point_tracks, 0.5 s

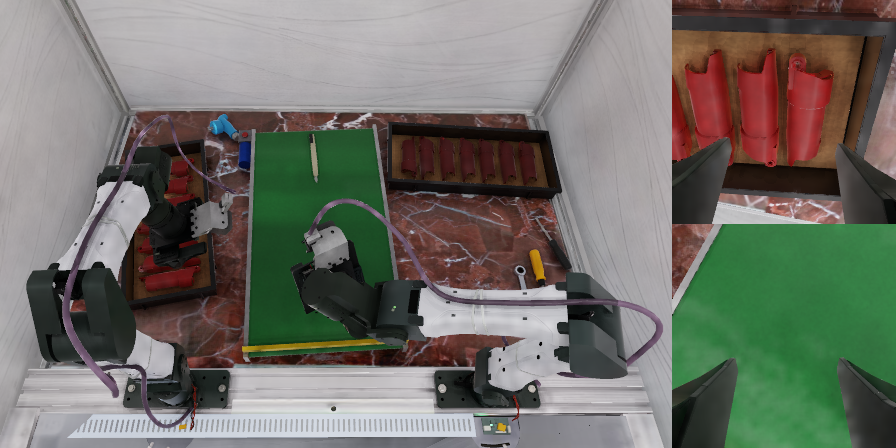R -30 94 855, -42 -42 80, 88 -41 25, 63. L -321 51 941, 21 44 87, 19 86 -47, 64. Camera 952, 1 -51 -86
0: (348.1, 311.3, 0.758)
1: (299.6, 284.1, 0.844)
2: (339.4, 264.7, 0.865)
10: (145.8, 223.1, 0.836)
11: (179.9, 267.2, 0.921)
12: (178.7, 231.0, 0.960)

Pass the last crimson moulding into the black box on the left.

0: (348.1, 311.2, 0.758)
1: (299.5, 284.1, 0.844)
2: (339.5, 264.6, 0.865)
10: (140.5, 221.3, 0.811)
11: (175.4, 269.1, 0.892)
12: (174.9, 232.6, 0.935)
